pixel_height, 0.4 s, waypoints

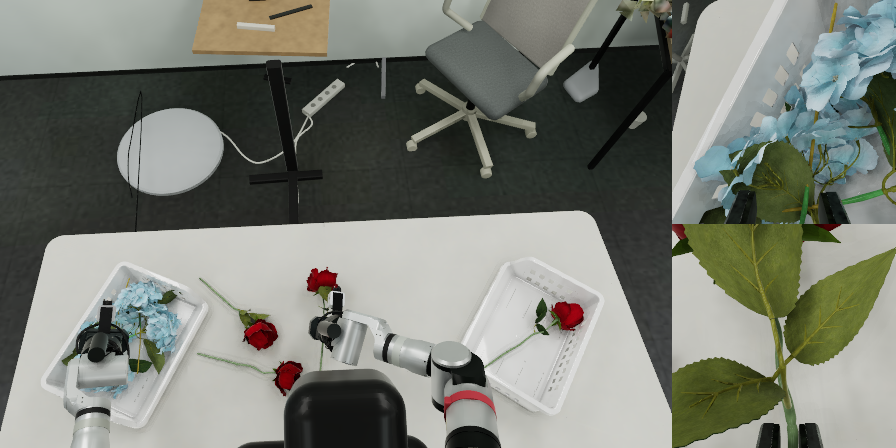R -31 1354 367, -27 91 33, 95 30 -3, 9. L -616 1287 331, -36 76 55, 93 36 10, 35. Camera 1417, 0 89 46, 100 0 0

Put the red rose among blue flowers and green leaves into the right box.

R376320066483538504491 L106335130500500500501
